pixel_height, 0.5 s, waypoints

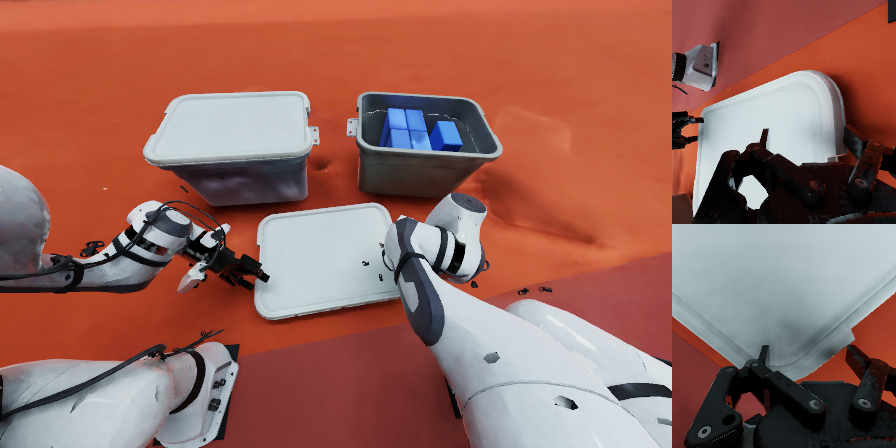R 241 639 187, -8 99 -12, 62 14 77, 88. L -220 609 135, 68 64 -36, -71 69 -13, 88. Camera 694, 2 86 50, 100 -2 0

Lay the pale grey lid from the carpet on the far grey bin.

R401271062499499502500 L263284094501500497499
